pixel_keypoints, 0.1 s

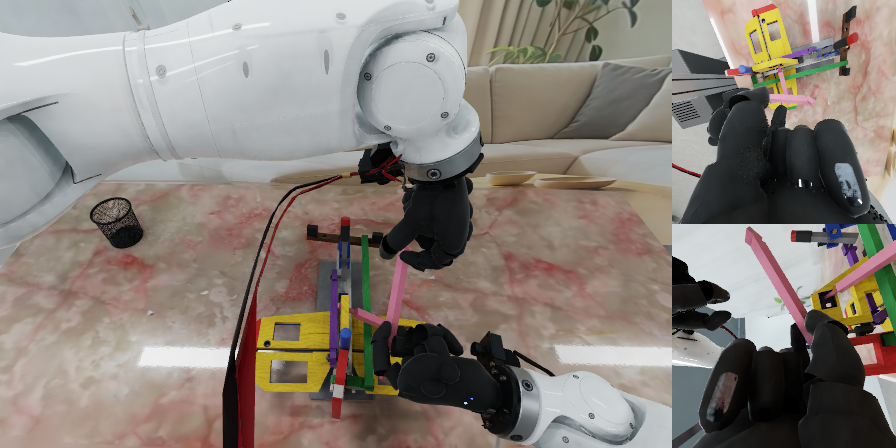R 73 149 496, -53 -12 84, 74 41 53, 10, tips 7 -146 184, 14 -154 177, -26 -133 97, -14 -131 88, 7 -125 77. L 76 40 453, -59 59 55, 76 18 63, 24, tips -41 134 191, -34 151 184, -41 124 94, -31 126 85, -12 122 85. Camera 689, 1 -68 -73

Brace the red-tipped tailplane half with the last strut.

R622707420534650428546652422t500500500i500500500r500500500 L640461481573553492548546487t501500500i500499500r500500500l500500500
